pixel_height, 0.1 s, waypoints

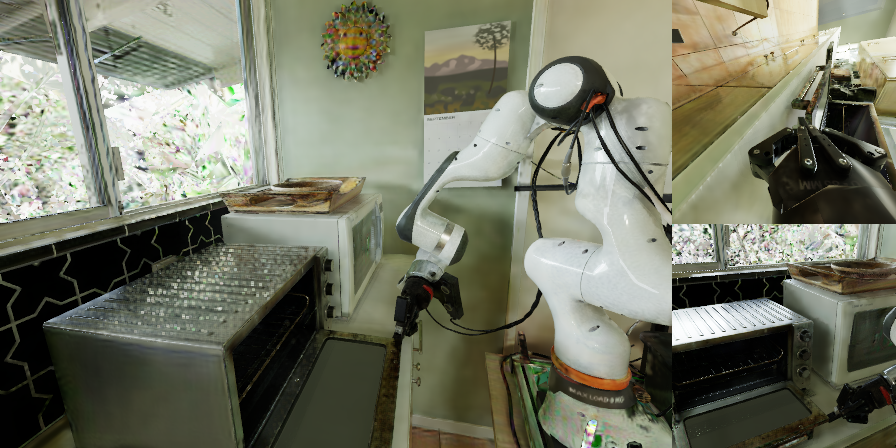R 123 424 637, -51 47 -72, -30 -88 -36, 0. Camera 476, -1 22 97, 100 4 0

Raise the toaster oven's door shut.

R387349037505499500501
